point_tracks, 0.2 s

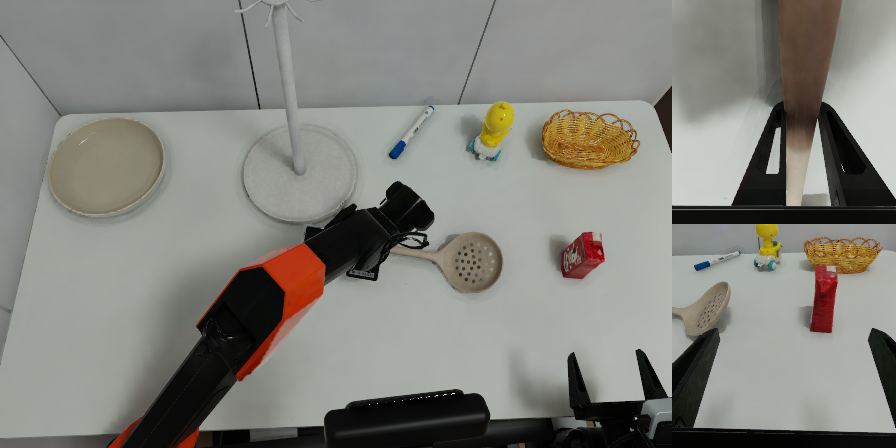R 374 189 730, -5 -89 44, 100 -3 6, 90. L 55 37 909, 3 3 100, 16 -99 2, 19. Camera 854, 1 -44 -90
0: (631.9, 454.9, 0.676)
1: (567.4, 362.3, 0.726)
2: (643.8, 358.9, 0.733)
10: (370.5, 246.2, 0.789)
11: (369.6, 234.2, 0.910)
12: (366.1, 256.4, 0.909)

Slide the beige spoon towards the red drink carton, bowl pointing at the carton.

10: (381.6, 246.4, 0.790)
11: (378.6, 234.7, 0.910)
12: (376.5, 248.9, 0.911)
